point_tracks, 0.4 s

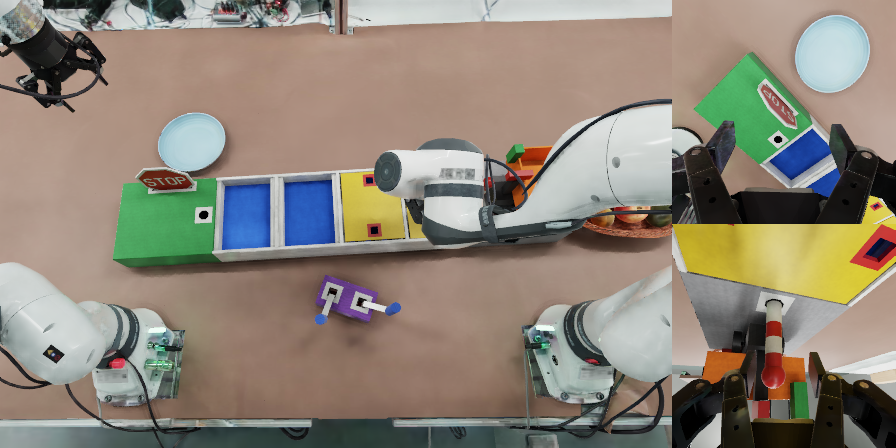R 322 -95 942, 68 -2 74, -37 -88 31, 49. L -492 -256 791, 2 34 94, 63 -74 25, 75. Camera 1036, -2 -34 -94
0: (448.3, 181.2, 0.854)
1: (479.1, 196.5, 0.932)
2: (465.3, 171.7, 0.953)
10: (45.7, 49.7, 0.678)
11: (106.8, 79.6, 0.803)
12: (69.1, 111.1, 0.779)

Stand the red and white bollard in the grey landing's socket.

0: (469.5, 146.3, 0.810)
1: (491.2, 173.4, 0.897)
2: (482.2, 145.8, 0.915)
10: (45.7, 49.7, 0.678)
11: (106.9, 79.5, 0.803)
12: (69.0, 111.1, 0.779)
